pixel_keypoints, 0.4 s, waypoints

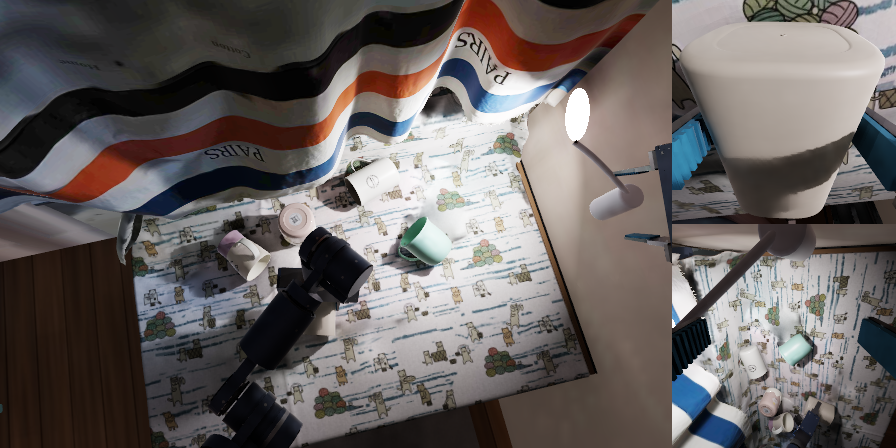R 439 -29 638, -7 -4 100, 20 98 5, 91. L -34 184 967, 0 49 87, 100 3 -1, 67. Camera 1028, 0 -24 -97

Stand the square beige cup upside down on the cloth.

R860473502 L502619434518613455498608460
